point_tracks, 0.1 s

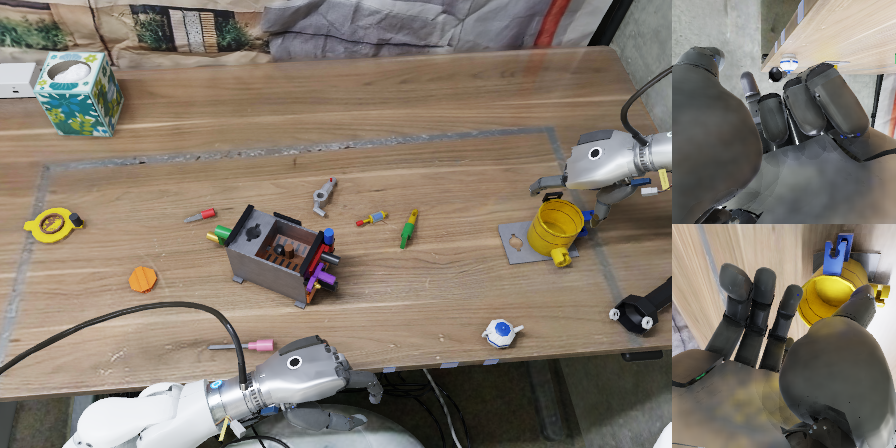R 394 -37 944, -15 69 71, -80 -51 33, 88, tips -60 111 239, -57 223 238, -92 134 186, -105 129 163, -107 127 139. L 45 263 797, 63 45 63, 55 -84 5, 22, tips -70 145 218, -69 178 218, -36 153 135, -15 153 131, 1 157 123. Camera 876, 0 -55 -84
0: (604.8, 145.9, 0.859)
1: (600.9, 218.4, 0.926)
2: (540.7, 186.5, 0.962)
3: (-0.060, 0.111, 0.239)
4: (-0.057, 0.223, 0.238)
5: (-0.092, 0.134, 0.186)
6: (-0.105, 0.129, 0.163)
7: (-0.107, 0.127, 0.139)
10: (311.7, 385.7, 0.721)
11: (375.5, 396.3, 0.798)
12: (359.5, 421.2, 0.796)
13: (-0.070, 0.145, 0.218)
14: (-0.069, 0.178, 0.218)
15: (-0.036, 0.153, 0.135)
16: (-0.015, 0.153, 0.131)
17: (0.001, 0.157, 0.123)

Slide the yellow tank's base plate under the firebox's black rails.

0: (604.8, 150.0, 0.861)
1: (601.4, 222.8, 0.927)
2: (540.0, 190.1, 0.964)
4: (-0.058, 0.223, 0.238)
6: (-0.105, 0.129, 0.162)
10: (311.8, 385.7, 0.721)
11: (375.8, 395.8, 0.798)
12: (359.2, 421.7, 0.796)
14: (-0.068, 0.177, 0.218)
